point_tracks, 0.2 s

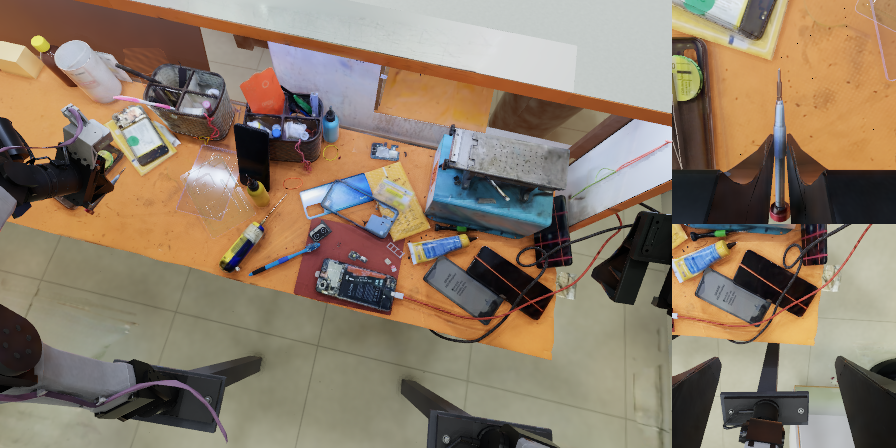R 372 63 447, 8 -24 97, 99 15 -4, 87. L -463 -80 735, 24 -28 93, 84 54 -6, 9. Camera 774, 0 -29 -96
0: (734.2, 325.1, 0.331)
1: (594.0, 268.9, 0.449)
2: (683.2, 282.5, 0.445)
10: (48.9, 197.1, 0.623)
11: (112.6, 188.3, 0.734)
12: (101.1, 180.7, 0.736)

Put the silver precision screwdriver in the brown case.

0: (734.3, 325.2, 0.331)
1: (594.1, 268.8, 0.449)
2: (683.3, 282.5, 0.444)
10: (40.1, 191.0, 0.639)
11: (103.5, 181.8, 0.748)
12: (95.9, 176.6, 0.749)
